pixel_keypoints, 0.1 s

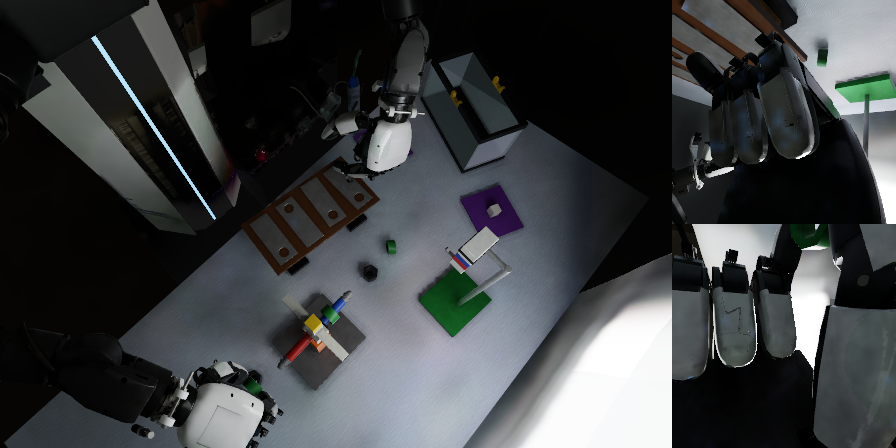R -129 251 658, 45 -29 85, -76 -63 18, 27, tips 39 94 67, 40 43 72, 23 74 8, 39 72 -5, 53 72 -17. L -3 -141 811, -93 25 28, 34 88 34, 43, tips 29 -106 73, 31 -38 76, 19 -74 9, 32 -73 -5, 47 -73 -20. Camera 857, 0 -36 -93

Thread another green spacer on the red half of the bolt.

R370829477432747479422734472i500500500 L559360500504414501492364498t500501500i500499500
